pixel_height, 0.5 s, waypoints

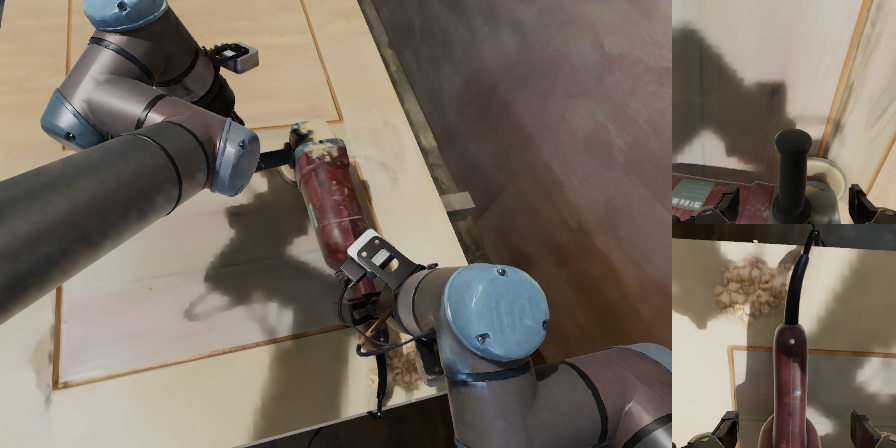R 136 619 261, -13 90 41, -95 0 -31, 88. L -69 606 506, 39 91 16, -39 1 92, 88. Camera 753, 10 85 52, 99 -12 0

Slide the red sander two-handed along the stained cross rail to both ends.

R371296104500500500495 L258155121500500500494
